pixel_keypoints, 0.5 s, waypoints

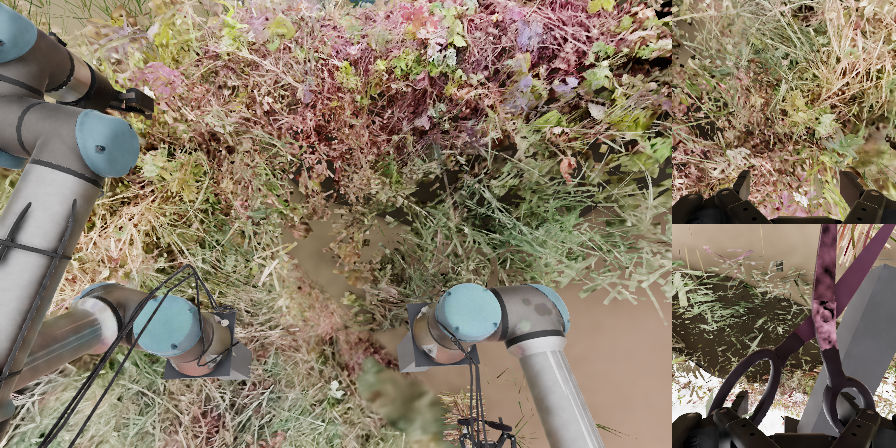R 427 562 1038, -7 -94 33, -95 16 26, 88. L -427 -222 731, -5 2 100, -100 4 -5, 88. Camera 1624, 1 -49 -87

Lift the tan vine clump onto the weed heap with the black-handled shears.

R661858456671787458634788457 L256304500264340500322337500
